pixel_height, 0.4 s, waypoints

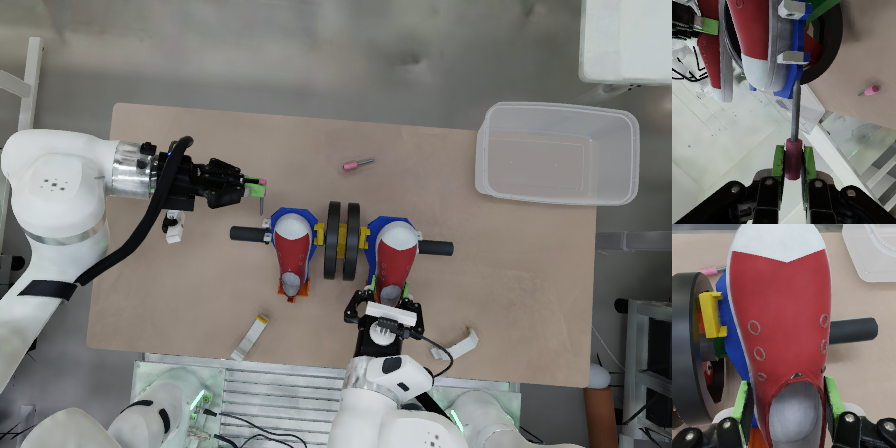R 104 658 -85, 25 68 69, 97 -17 -19, 55. L -144 614 98, 91 41 -6, -28 71 64, 12. Camera 819, 0 100 5, 100 0 0

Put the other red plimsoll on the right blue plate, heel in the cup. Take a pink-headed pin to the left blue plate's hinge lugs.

R387286158503500501459 L259189207499498497488
